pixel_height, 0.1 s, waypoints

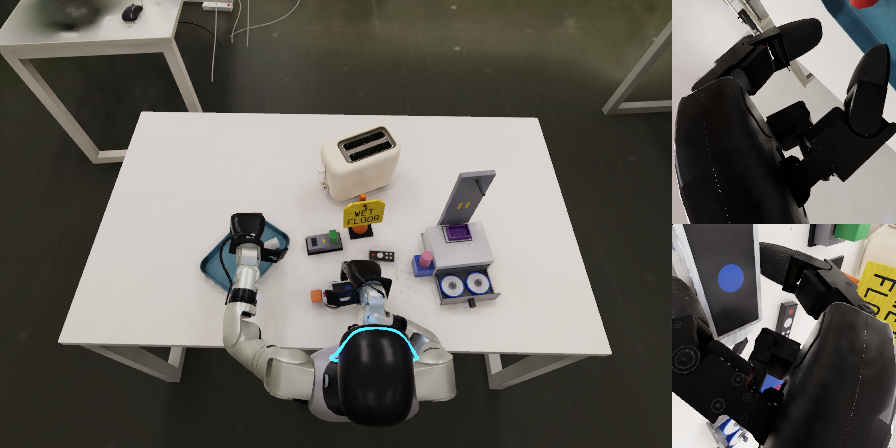R 33 999 373, -23 97 -10, -30 3 95, 46, tips 3 56 133, 1 112 129, -40 45 61. L -234 976 526, -24 93 28, -18 24 -96, 35, tips -4 -64 131, -4 -105 134, -41 -42 56. Camera 1046, 0 87 50, 100 0 0

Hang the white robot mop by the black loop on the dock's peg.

R348289047500500500454t500500500 L252234070500499499505t500500500i500501500
